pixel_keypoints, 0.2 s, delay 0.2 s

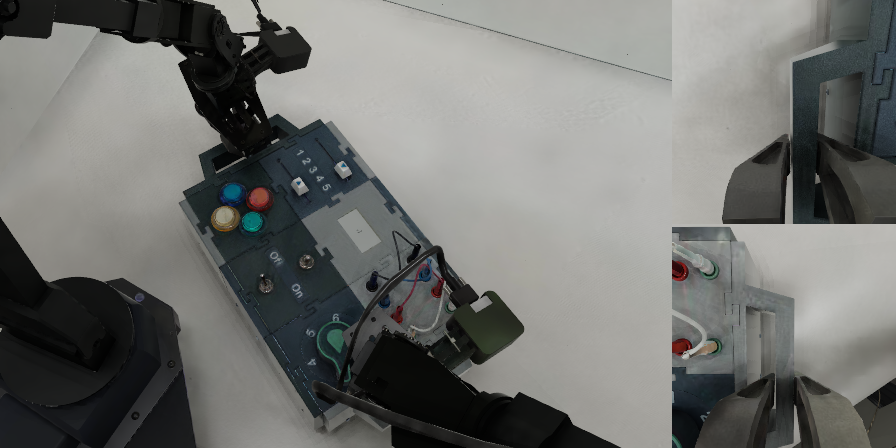R 82 181 643, 18 33 92, 56 74 -38, 14. L -123 -104 788, 7 42 90, 53 75 -39, 14. Camera 752, 0 -44 -90

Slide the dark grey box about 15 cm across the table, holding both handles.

R510683516522694510533718519 L339246510373342514366326507
